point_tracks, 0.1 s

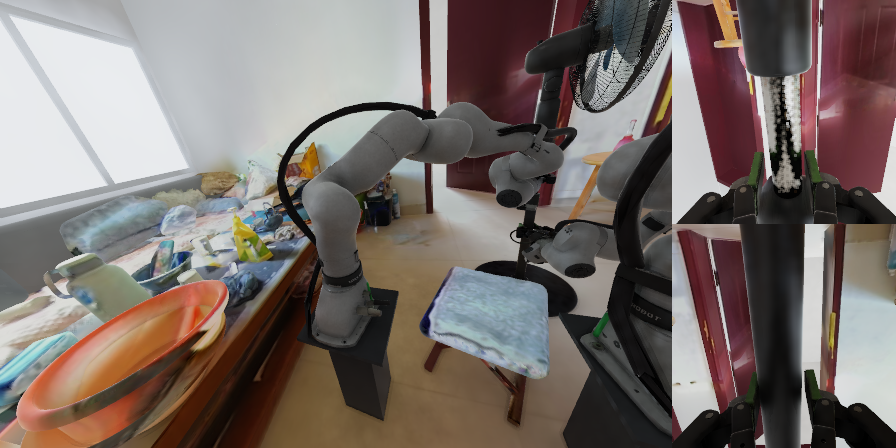R 886 9 948, 31 -42 85, -93 5 36, 43. L 849 -209 863, 78 -36 51, -60 -21 78, 40. Camera 883, -20 -90 -39
0: (541.4, 238.3, 0.845)
1: (535.8, 225.6, 0.937)
2: (518.6, 226.2, 0.959)
10: (528.5, 181.9, 0.802)
11: (527.8, 174.4, 0.886)
12: (547.1, 174.7, 0.840)

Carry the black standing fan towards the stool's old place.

0: (543.1, 236.1, 0.842)
1: (532.1, 223.3, 0.939)
2: (525.8, 223.5, 0.947)
10: (528.1, 177.0, 0.803)
11: (527.2, 169.0, 0.886)
12: (546.6, 168.9, 0.840)
